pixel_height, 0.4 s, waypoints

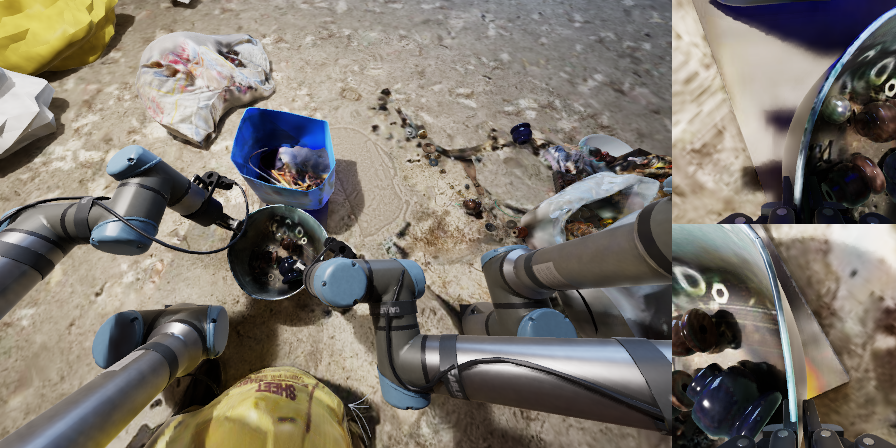R -66 637 72, -23 96 15, 80 27 -54, 8. L -283 628 203, 31 94 -11, 88 -33 -33, 9. Camera 761, 0 94 34, 100 0 0

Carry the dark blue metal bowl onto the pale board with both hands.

R312276119500500500492 L243233128499500499491
